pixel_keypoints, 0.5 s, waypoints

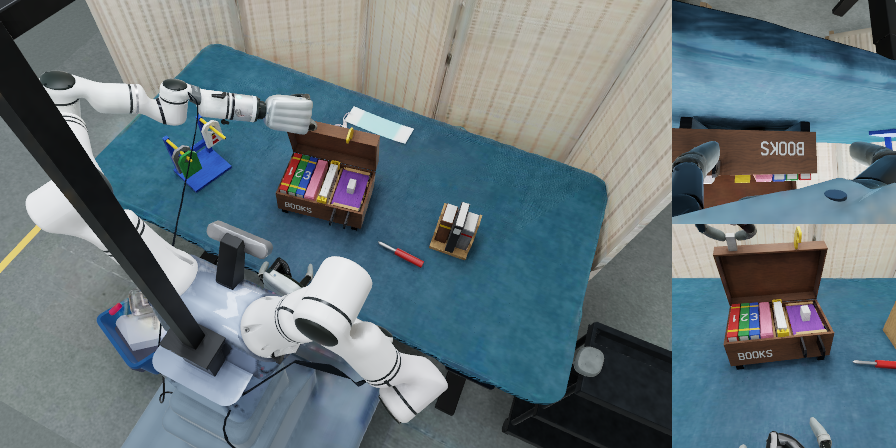R -118 104 1219, 6 -47 88, -100 -7 4, 98, tips -5 68 144, -12 154 151, -15 87 76, -34 78 72, -51 80 66. L -88 -261 1210, 15 -5 99, 96 25 -14, 18, tips 1 95 119, 21 116 148, 21 87 84, 37 78 73, 54 80 67. Camera 1155, 1 -53 -85

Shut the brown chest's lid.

R445605500477565500428560500t500501500i500499500r500500500 L446361490463374492454370490t500500500i500500500r500500500
